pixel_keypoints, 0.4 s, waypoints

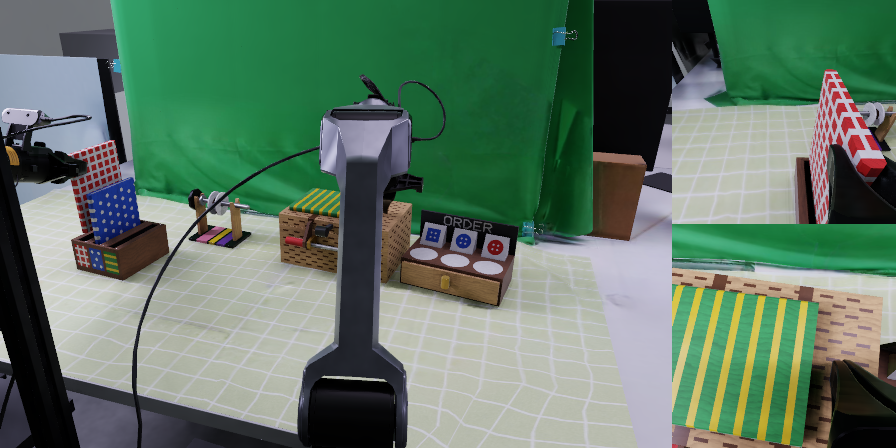R 91 -35 1010, 13 58 80, 96 11 -24, 0. L -468 -104 971, 38 -7 92, 92 15 -37, 12. Camera 490, 0 -92 -39

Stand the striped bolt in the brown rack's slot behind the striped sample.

R544412502543474502553476502 L182419502247421505239419500
